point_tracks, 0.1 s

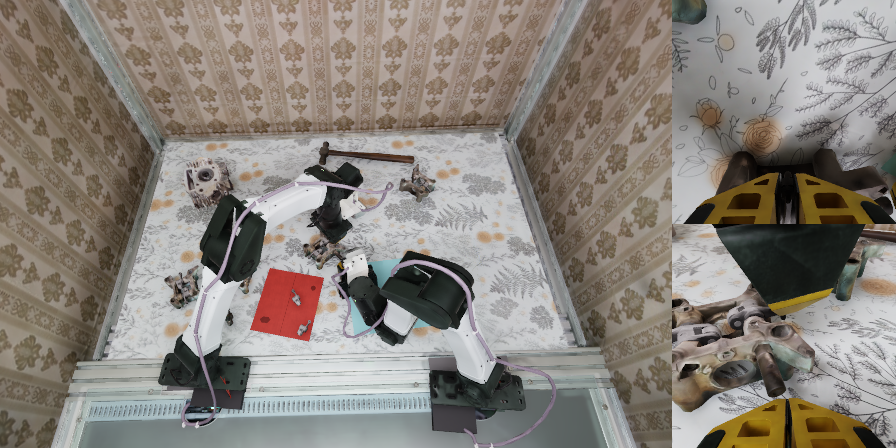R 24 102 1012, -36 -58 74, 92 -33 18, 0. L -7 31 1034, 8 48 87, 64 64 -42, 6. Camera 946, -3 -52 -85
0: (363.9, 295.8, 0.924)
1: (341.7, 264.5, 1.010)
2: (348.7, 261.8, 1.014)
10: (329.2, 212.6, 0.929)
11: (336.6, 238.7, 1.028)
12: (330.4, 232.3, 1.039)

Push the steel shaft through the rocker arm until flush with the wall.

0: (364.0, 295.9, 0.924)
1: (341.8, 264.5, 1.010)
2: (348.8, 261.8, 1.014)
10: (329.2, 213.3, 0.931)
11: (335.6, 238.6, 1.031)
12: (330.8, 233.7, 1.039)
